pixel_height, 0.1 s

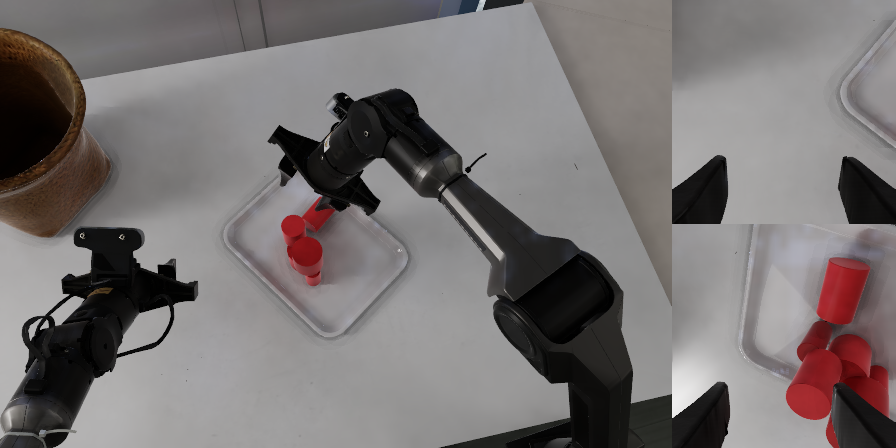R -42 748 342, -41 91 5, 79 39 -47, 55. L -254 765 234, 4 77 63, 100 0 -6, 60. Camera 901, 0 93 36, 100 0 0

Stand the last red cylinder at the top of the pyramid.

R321189120493510491499 L150266135500500500501
